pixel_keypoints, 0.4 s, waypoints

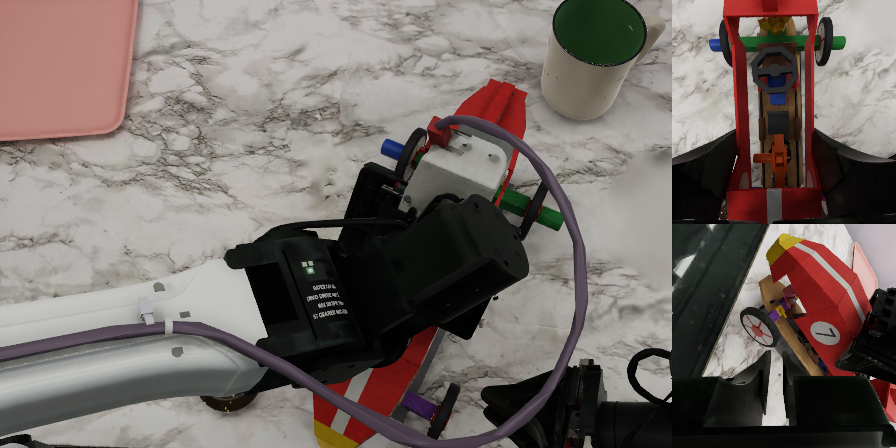R 135 155 558, -87 11 48, -28 -92 -29, 13. L 80 28 596, 37 -35 86, 88 42 -22, 77. Camera 697, -5 -41 -91

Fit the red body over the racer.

R814780500663794499656753501 L549648535632584530548528526
